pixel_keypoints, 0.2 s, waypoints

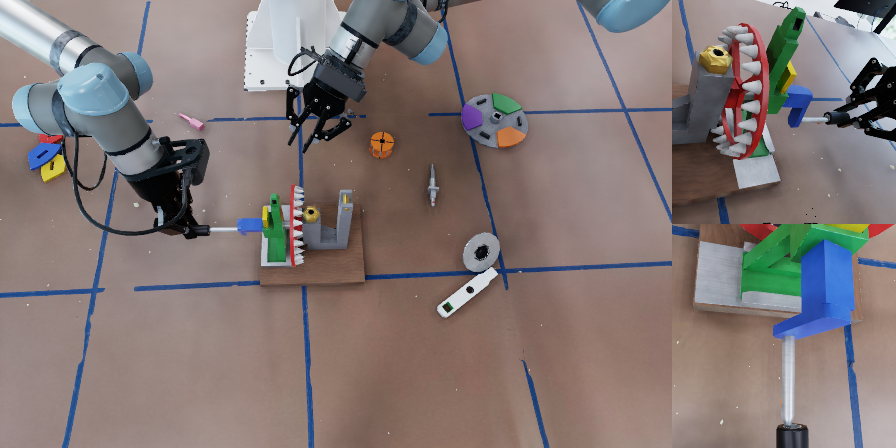R -273 9 807, 20 64 74, 4 75 -66, 22. L -71 -155 822, -51 76 39, -86 -44 -26, 27. Camera 804, 4 -43 -90

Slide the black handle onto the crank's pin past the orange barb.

R326438502359500493357512511 L495296500454371501473387499
